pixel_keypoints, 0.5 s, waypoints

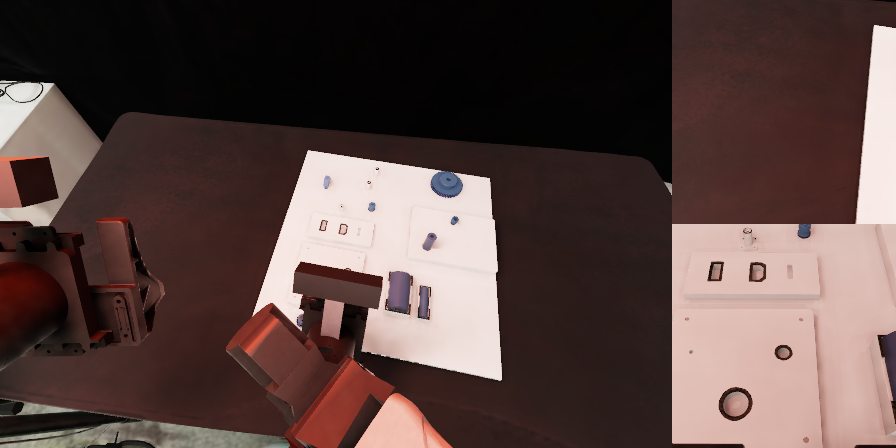R 3 152 488, 16 -30 94, 98 17 -11, 9. L -216 70 325, -2 -28 96, 100 -1 2, 73. Camera 528, 1 -53 -85

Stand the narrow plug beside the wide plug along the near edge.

R485741446483634456515645458
